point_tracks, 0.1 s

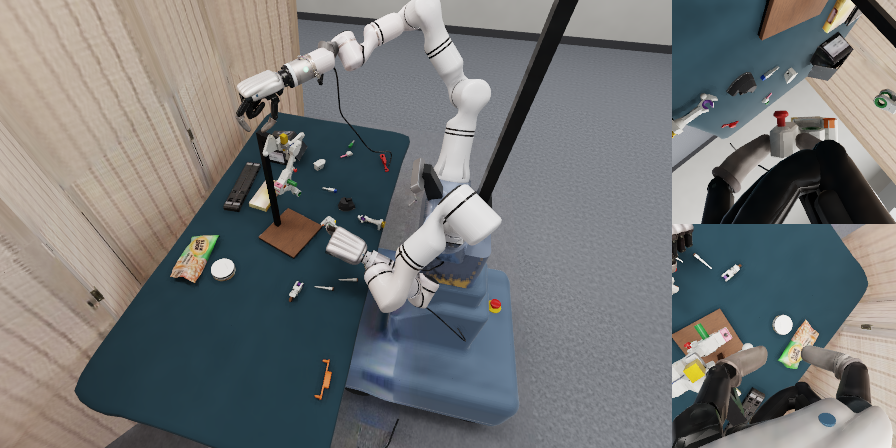R -198 -235 920, -18 91 37, -83 6 -56, 30, tips 14 94 121, 4 123 151, -8 77 94, -25 82 78, -43 76 77. L -1 34 1139, -17 -45 88, -76 -50 -41, 18, tips 17 96 114, 44 114 140, 34 76 79, 51 74 70, 61 81 51. Camera 1053, 0 -64 -76
0: (261.5, 78.2, 0.875)
1: (265.6, 130.1, 0.934)
2: (246.5, 128.5, 0.906)
3: (0.014, 0.094, 0.121)
4: (0.004, 0.123, 0.151)
5: (-0.008, 0.077, 0.094)
6: (-0.025, 0.082, 0.078)
7: (-0.043, 0.076, 0.077)
10: (342.7, 255.5, 1.034)
11: (330.7, 231.9, 1.131)
12: (340.2, 238.0, 1.146)
13: (0.017, 0.096, 0.114)
14: (0.044, 0.114, 0.140)
15: (0.034, 0.076, 0.079)
16: (0.051, 0.074, 0.070)
17: (0.061, 0.081, 0.051)

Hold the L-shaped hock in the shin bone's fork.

0: (266.5, 95.2, 0.865)
1: (279.5, 146.1, 0.925)
2: (256.6, 147.6, 0.896)
3: (0.014, 0.094, 0.120)
10: (345.0, 249.0, 0.999)
11: (331.3, 227.6, 1.098)
12: (335.8, 231.3, 1.107)
13: (0.018, 0.096, 0.114)
